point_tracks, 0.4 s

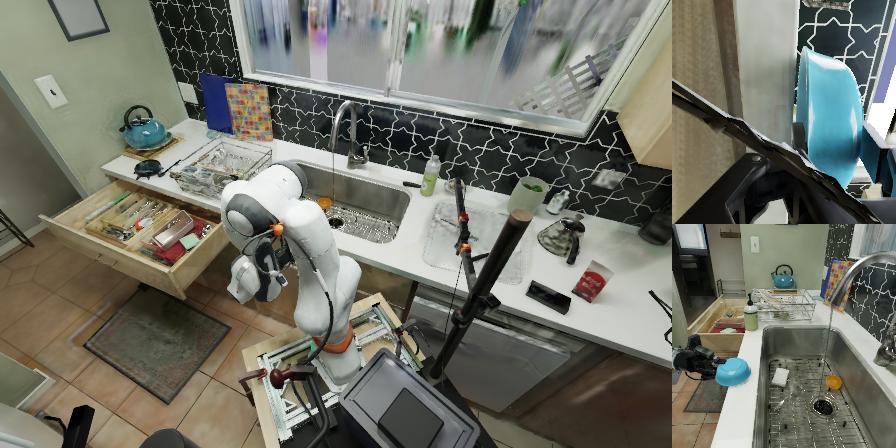R -128 59 1231, 63 -54 56, 0 -72 -70, 40. Camera 1169, 1 -72 -69
0: (282.4, 256.6, 1.165)
1: (304.7, 243.7, 1.252)
2: (303.6, 233.5, 1.210)

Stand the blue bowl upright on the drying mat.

0: (281.3, 253.5, 1.146)
1: (303.9, 237.6, 1.219)
2: (303.5, 234.0, 1.205)
